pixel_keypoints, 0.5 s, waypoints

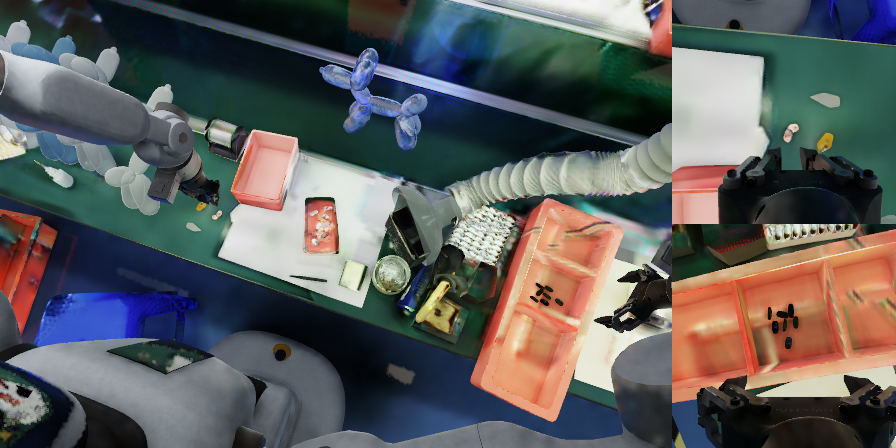R 543 154 811, -8 27 96, 63 -73 25, 100. L -298 -50 967, 0 33 94, -97 -23 8, 21. Camera 966, 0 -33 -94

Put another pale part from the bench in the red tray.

R817605500753651499782578501 L369453560378479553391484554
